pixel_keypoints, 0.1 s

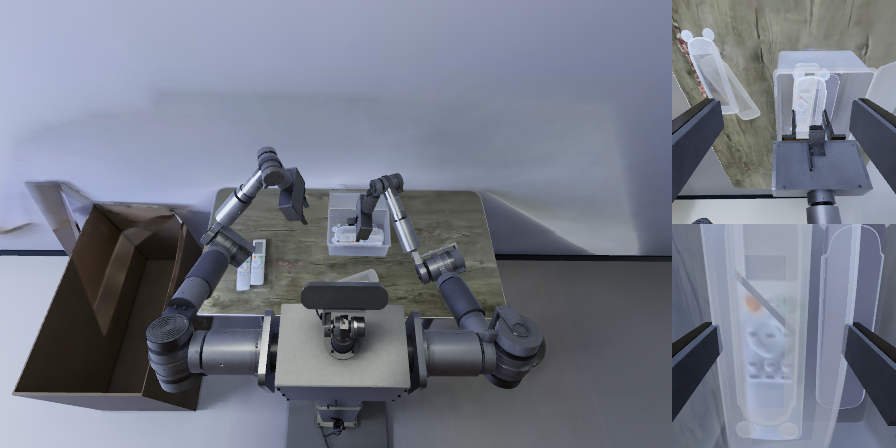R 86 33 1486, -15 51 85, 2 -85 52, 60. L -105 -37 1278, 29 51 81, 4 -85 52, 61. Camera 1370, 1 -52 -86

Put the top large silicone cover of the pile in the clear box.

R528489504522520509521506497 L456454500470468502469501498
